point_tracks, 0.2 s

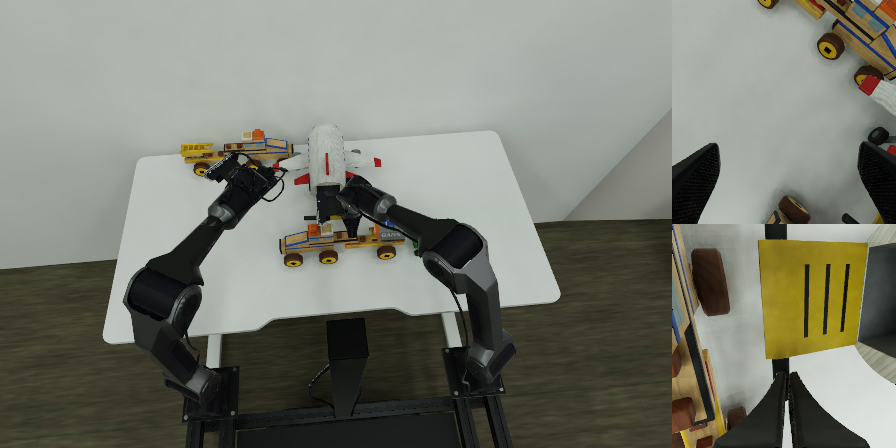R 35 -28 1060, -2 16 99, -4 -99 16, 2. L -216 -73 966, -22 0 97, 72 -67 17, 93. Camera 1007, -1 -50 -87
0: (351.7, 204.2, 0.941)
1: (349.2, 217.7, 1.058)
2: (348.9, 209.6, 1.062)
10: (247.7, 189.9, 0.849)
11: (264.8, 179.0, 0.975)
12: (229.5, 209.6, 0.956)

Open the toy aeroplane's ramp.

0: (352.6, 202.5, 0.923)
1: (350.4, 216.5, 1.040)
2: (350.0, 208.7, 1.043)
10: (247.7, 189.9, 0.849)
11: (265.0, 178.9, 0.975)
12: (229.4, 209.6, 0.956)
